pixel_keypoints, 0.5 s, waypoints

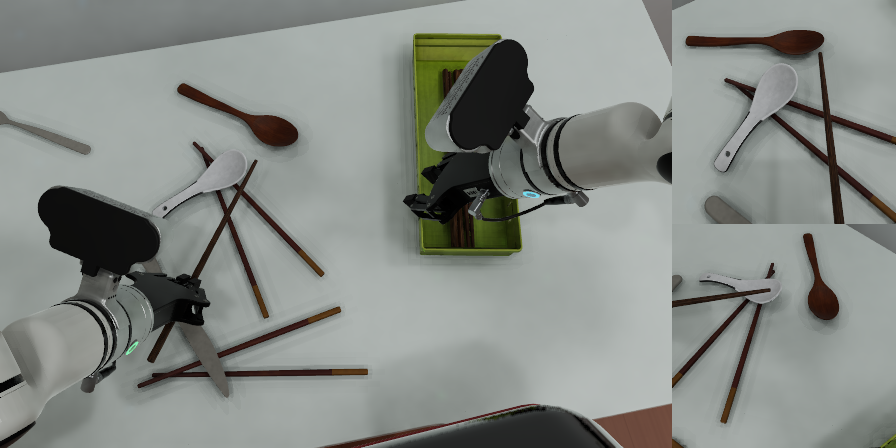R 94 -37 722, -42 8 90, 54 -78 32, 31. L -155 65 723, 18 -10 98, 93 35 -14, 6. Camera 781, 0 -38 -92

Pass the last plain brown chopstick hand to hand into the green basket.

R652417478571514464575439471 L331595490406594482393574485
